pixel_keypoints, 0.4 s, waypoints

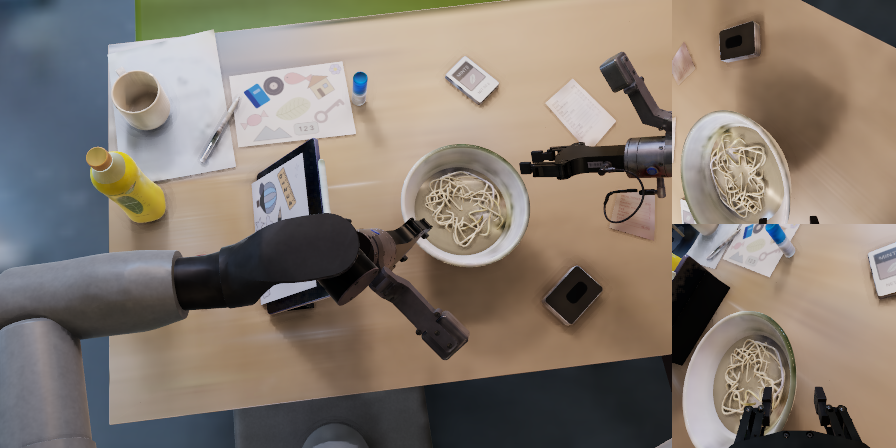R 315 -98 893, -74 -3 68, 62 -45 65, 41. L 110 31 845, 44 -2 90, -62 72 32, 41. Camera 965, 0 -27 -96

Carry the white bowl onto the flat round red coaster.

R780402500691417502705398499 L544538500561550499586510501
